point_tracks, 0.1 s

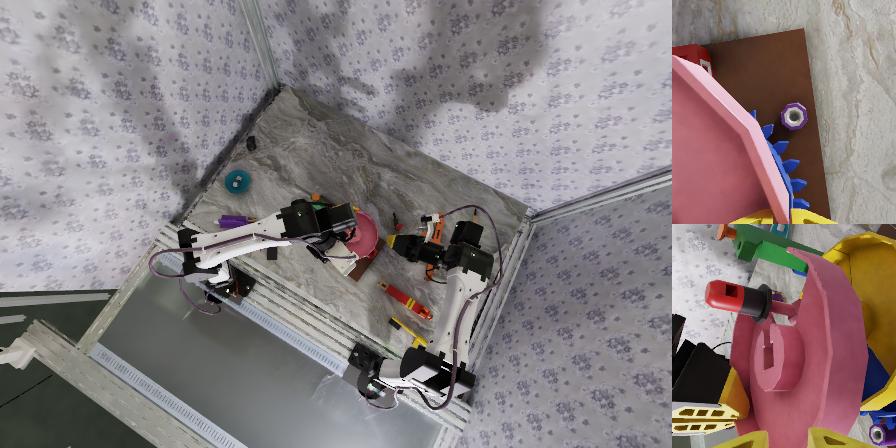R 153 42 705, -83 -30 47, 49 2 87, 12. L 2 82 740, 31 44 84, -71 70 -11, 3. Camera 942, 0 -23 -97
0: (435.6, 255.0, 0.648)
1: (389.8, 239.6, 0.691)
2: (393.3, 239.2, 0.719)
10: (321.9, 235.8, 0.639)
11: (333.8, 255.3, 0.739)
12: (339.4, 249.6, 0.741)

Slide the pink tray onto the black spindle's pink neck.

10: (320.5, 235.5, 0.644)
11: (331.8, 256.3, 0.742)
12: (336.7, 251.4, 0.745)
